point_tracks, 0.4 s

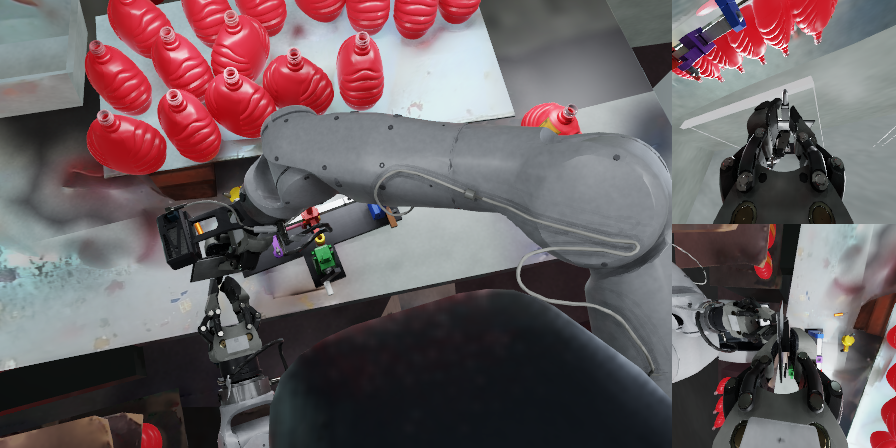R -163 53 783, -51 54 67, -35 -84 41, 14. L -179 93 829, -26 -95 18, -89 16 -42, 9. Camera 1042, 0 -32 -95
0: (257.6, 215.2, 0.702)
1: (226.6, 270.9, 0.776)
2: (220.5, 250.8, 0.789)
10: (237.3, 362.1, 0.808)
11: (210.5, 286.5, 0.823)
12: (229.3, 282.5, 0.836)

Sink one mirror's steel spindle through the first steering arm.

0: (256.9, 215.7, 0.701)
1: (224.8, 267.4, 0.778)
2: (221.1, 255.4, 0.786)
10: (237.1, 362.1, 0.808)
11: (206.5, 287.3, 0.821)
12: (232.6, 281.8, 0.838)
